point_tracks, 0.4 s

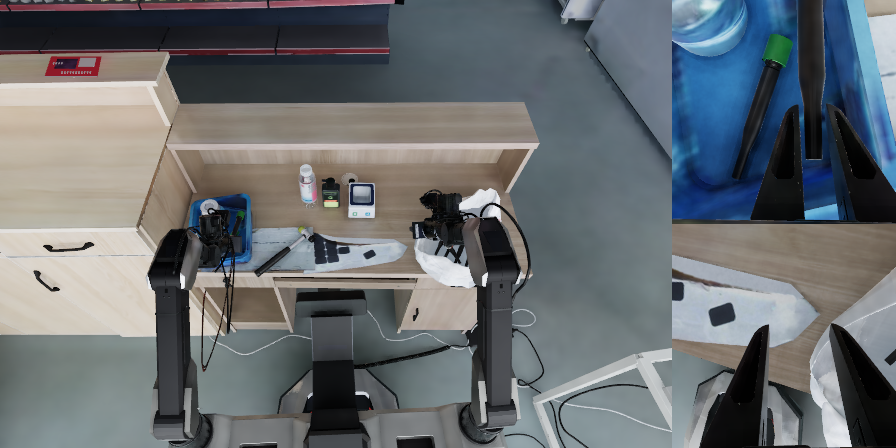R 250 13 1187, -32 -3 95, 95 -8 31, 34. L -334 48 1239, 7 -15 99, 100 5 -6, 14. Camera 1153, -2 -55 -83
0: (439.4, 229.9, 1.073)
1: (409.4, 228.8, 1.178)
2: (424.7, 227.4, 1.195)
10: (218.3, 247.0, 1.120)
11: (237.3, 239.3, 1.238)
12: (226.8, 238.7, 1.240)

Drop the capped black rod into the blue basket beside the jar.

0: (468.7, 230.0, 1.106)
1: (440.8, 232.7, 1.218)
2: (455.7, 228.0, 1.229)
10: (217.4, 249.8, 1.136)
11: (241.1, 242.4, 1.252)
12: (221.5, 241.0, 1.256)
